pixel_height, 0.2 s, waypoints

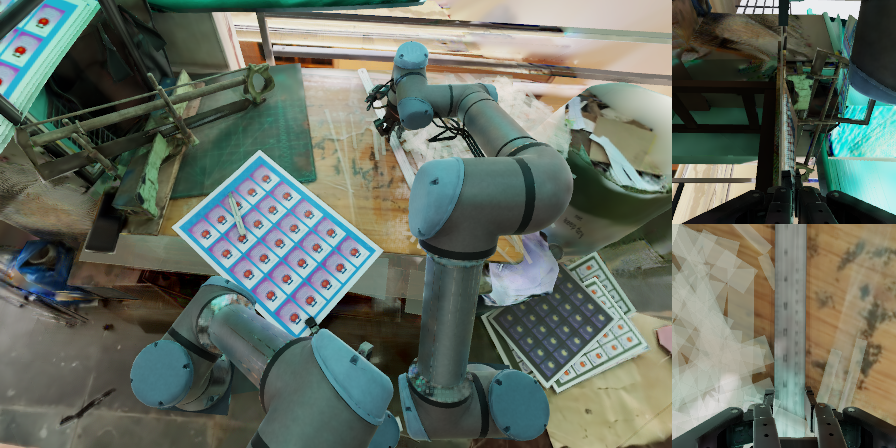R 179 951 686, 0 100 0, -95 0 -30, 30. L -57 958 129, -55 -1 84, 1 -100 -1, 3. Camera 965, 0 92 38, 100 -1 0

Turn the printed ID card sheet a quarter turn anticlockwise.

R393136014500500500470 L311323006499500500497
